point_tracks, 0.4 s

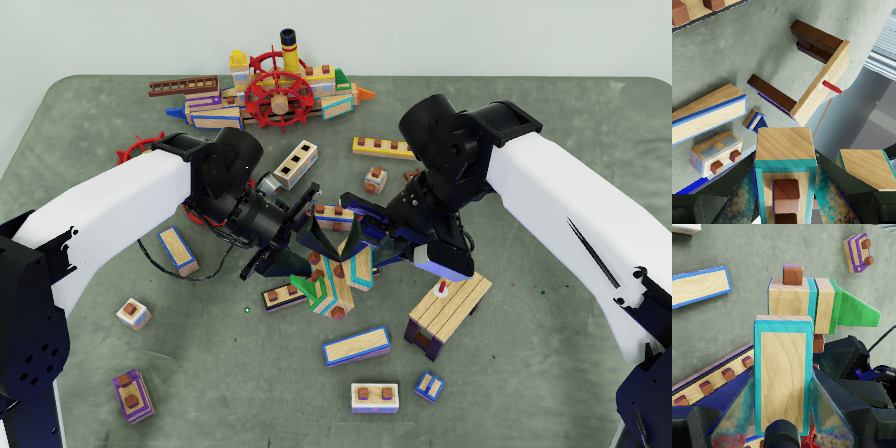R 28 43 618, -61 56 56, -79 -33 -52, 31. L -13 54 662, 80 52 30, 60 -66 -45, 31. Camera 715, 0 -57 -82
0: (426.0, 201.8, 0.551)
1: (373.4, 264.4, 0.631)
2: (342.0, 252.3, 0.605)
10: (250.2, 217.4, 0.625)
11: (338.1, 252.4, 0.650)
12: (315.3, 276.3, 0.673)

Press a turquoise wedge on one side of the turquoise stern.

0: (427.0, 202.7, 0.548)
1: (363.3, 262.1, 0.619)
2: (351.1, 256.9, 0.608)
10: (250.3, 217.4, 0.626)
11: (331.0, 259.8, 0.657)
12: (322.1, 269.2, 0.666)
